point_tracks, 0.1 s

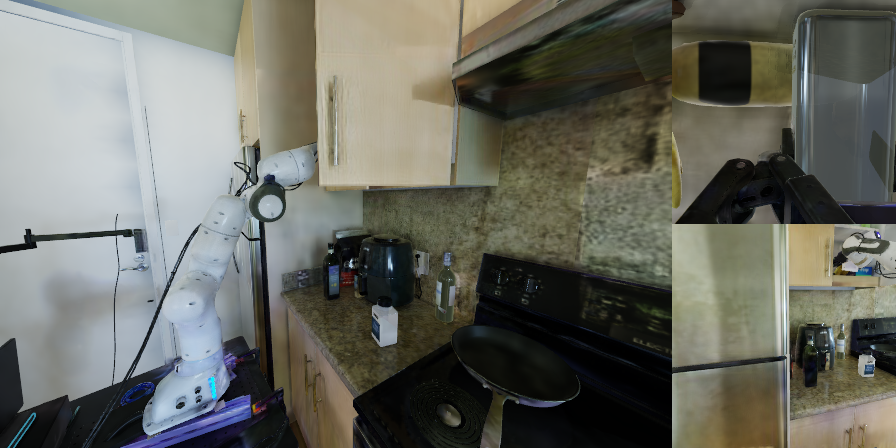R 285 -309 1005, 65 17 74, -74 -8 67, 53. Camera 563, -1 -99 -14
0: (384.1, 147.3, 0.916)
1: (403.7, 157.5, 0.981)
2: (389.3, 159.3, 1.030)

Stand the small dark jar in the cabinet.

0: (384.1, 147.3, 0.916)
1: (399.7, 158.0, 0.994)
2: (393.1, 158.9, 1.016)
